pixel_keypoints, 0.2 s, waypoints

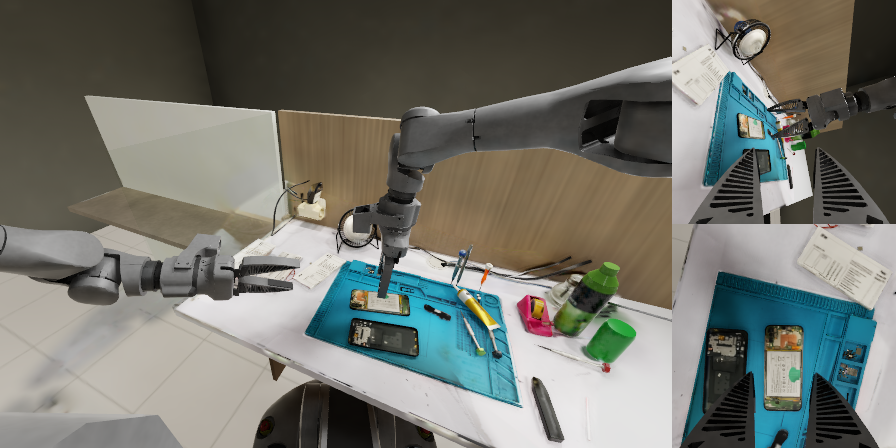R 118 148 697, -7 85 52, 15 -51 85, 77. L -101 113 592, 95 6 32, 27 -69 -67, 75. Base. Camera 569, 1 -86 -52

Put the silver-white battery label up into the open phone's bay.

done
